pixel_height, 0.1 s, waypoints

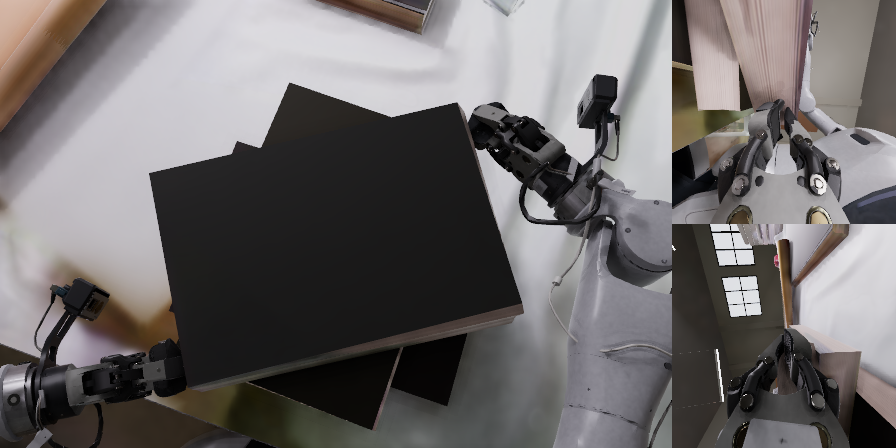R 179 710 330, -65 15 74, 10 99 -11, 0. L -176 714 23, 97 11 23, 10 -99 2, 0. Camera 877, 0 97 25, 100 0 0

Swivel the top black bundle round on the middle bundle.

R469102173504498504500 L189377171500497499500
